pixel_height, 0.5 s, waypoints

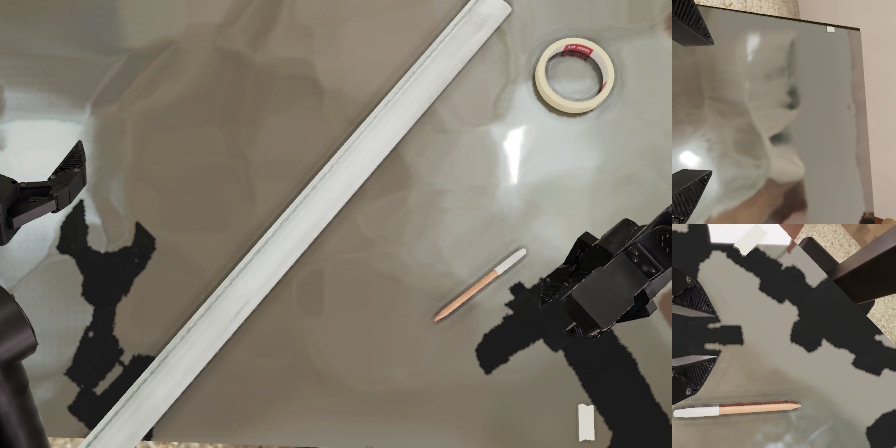R 267 981 137, -26 94 -22, -63 0 78, 36. L -329 881 327, 22 58 79, 96 0 -27, 103. Camera 1039, 0 97 24, 100 0 0

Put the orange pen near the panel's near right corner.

R485284040500503500498
